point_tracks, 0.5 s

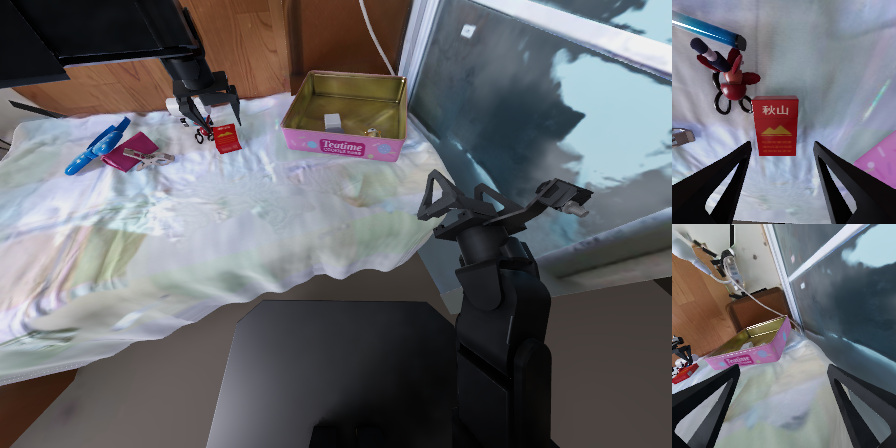R 202 -65 309, -1 -88 48, 95 15 29, 99. L -277 -246 460, -3 46 89, 92 -33 20, 72. Base. Camera 326, 0 -51 -86
0: (487.6, 253.9, 0.252)
1: (429.5, 176.3, 0.292)
2: (484.7, 191.5, 0.326)
10: (190.4, 63.9, 0.353)
11: (241.9, 119.5, 0.469)
12: (202.8, 127.8, 0.450)
base: (0.000, 0.000, 0.000)

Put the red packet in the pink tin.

0: (487.5, 253.9, 0.252)
1: (429.5, 176.4, 0.292)
2: (484.7, 191.5, 0.327)
10: (189.2, 66.4, 0.356)
11: (241.1, 120.8, 0.472)
12: (202.0, 129.5, 0.454)
